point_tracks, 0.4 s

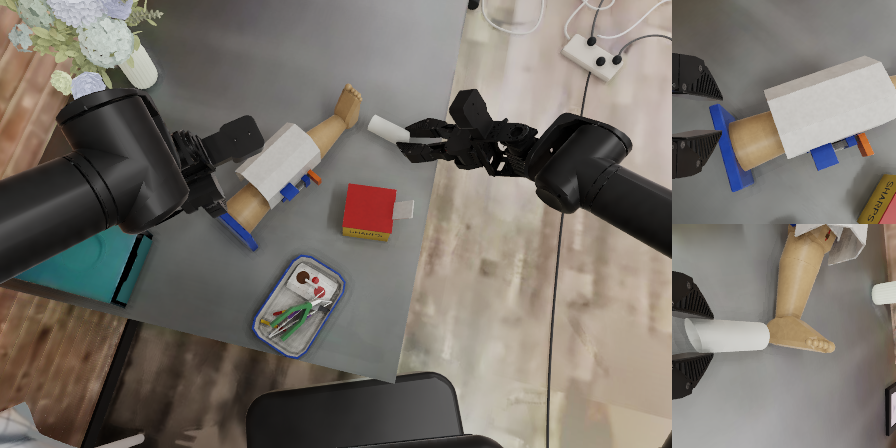R 145 -169 940, -64 -17 75, 51 -83 25, 33. L -208 -52 789, -8 6 99, 43 90 -2, 29. Camera 901, 0 -29 -96
0: (458.3, 142.1, 0.851)
1: (402.1, 150.1, 0.934)
2: (414.4, 129.6, 0.947)
10: (197.3, 182.1, 0.670)
11: (218.8, 206.0, 0.789)
12: (206.6, 179.8, 0.790)

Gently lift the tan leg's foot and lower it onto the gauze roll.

0: (453.4, 144.5, 0.852)
1: (401.1, 146.8, 0.939)
2: (405.5, 138.9, 0.944)
10: (205.8, 170.3, 0.668)
11: (230.3, 194.9, 0.787)
12: (216.8, 168.6, 0.788)
